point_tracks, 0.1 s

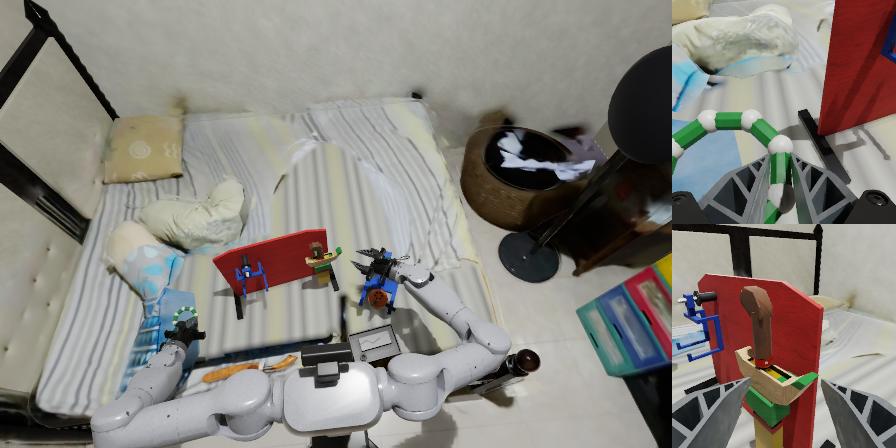R 76 126 1300, -85 -29 44, 49 -73 48, 45. L -541 368 1305, -1 -39 92, 100 4 2, 13. Camera 1524, -2 -55 -84
0: (384.5, 267.7, 1.247)
1: (351.8, 263.6, 1.284)
2: (359.7, 250.4, 1.316)
10: (181.9, 342.3, 1.194)
11: (199.1, 320.2, 1.305)
12: (190.5, 319.9, 1.304)

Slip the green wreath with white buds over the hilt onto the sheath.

0: (384.5, 267.7, 1.247)
1: (351.7, 263.7, 1.284)
2: (359.8, 250.3, 1.316)
10: (188.3, 334.8, 1.174)
11: (205.3, 311.5, 1.281)
12: (200.0, 311.0, 1.281)
